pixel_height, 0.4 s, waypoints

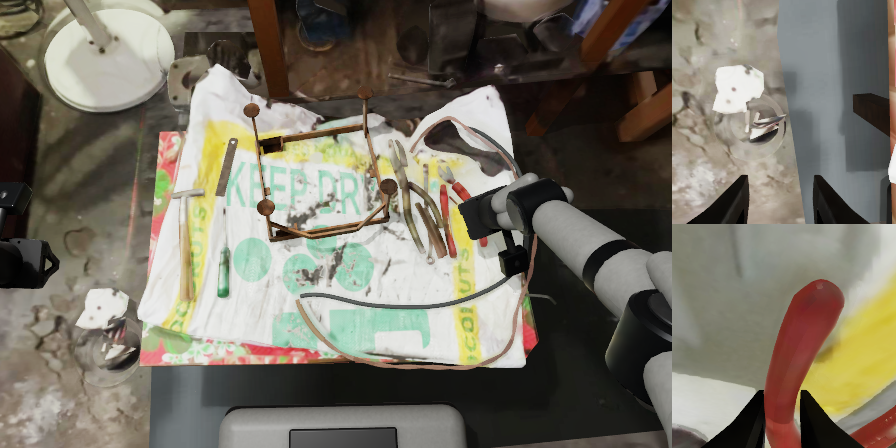R 257 809 338, -4 94 35, -93 9 -35, 16. L -445 701 209, 1 96 27, 100 0 -4, 30. Camera 833, 0 93 37, 100 0 0

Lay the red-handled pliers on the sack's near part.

R478213032499500500484 L043264132500500500501
